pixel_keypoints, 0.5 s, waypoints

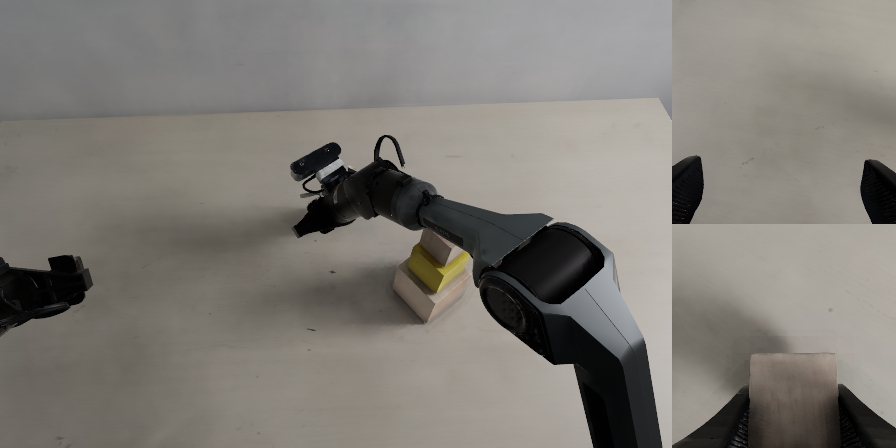R -16 -21 817, -29 12 95, 81 -50 31, 39. L -355 60 562, -16 -20 97, 97 -20 12, 86. Camera 726, 0 -53 -85

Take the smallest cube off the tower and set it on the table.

R513464498485485506495477491 L147634501246562500157590501
